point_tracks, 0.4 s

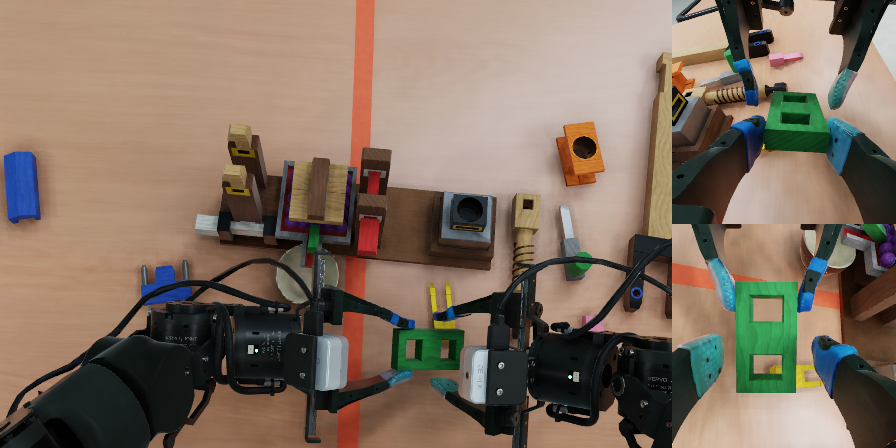R 97 113 850, -79 -5 61, 5 -100 -2, 51. L 58 112 851, 98 5 20, -5 100 1, 36. Camera 914, 0 -29 -96
0: (570.1, 370.1, 0.777)
1: (442.2, 390.0, 0.851)
2: (446.4, 311.0, 0.850)
10: (268.0, 346.0, 0.828)
11: (399.2, 380.4, 0.852)
12: (402.7, 318.6, 0.851)

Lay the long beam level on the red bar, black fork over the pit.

0: (597.0, 375.8, 0.763)
1: (464.5, 396.3, 0.837)
2: (469.0, 314.2, 0.836)
10: (267.8, 346.0, 0.828)
11: (400.2, 360.6, 0.851)
12: (401.4, 338.4, 0.851)
